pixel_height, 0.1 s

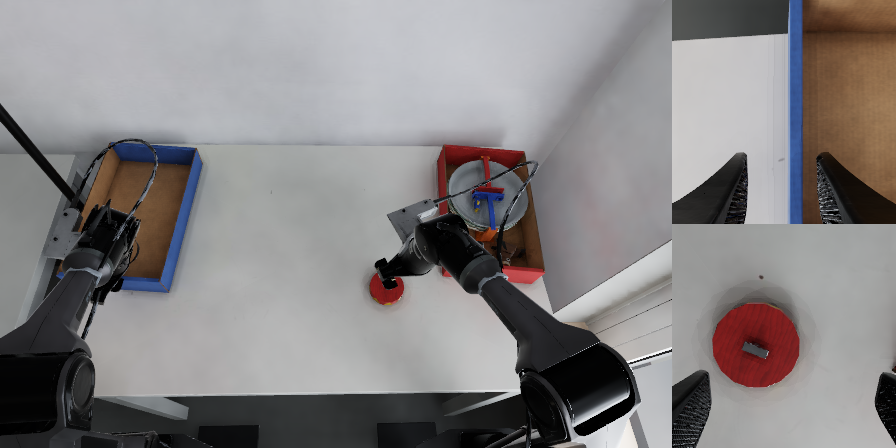R 163 759 319, -6 99 12, 91 0 41, 93. L -391 751 300, -40 92 3, 5 -1 100, 40. Camera 850, 3 87 48, 100 -3 0

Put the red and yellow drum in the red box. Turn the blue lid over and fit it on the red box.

R400271088499498501501 L111275099500500500501
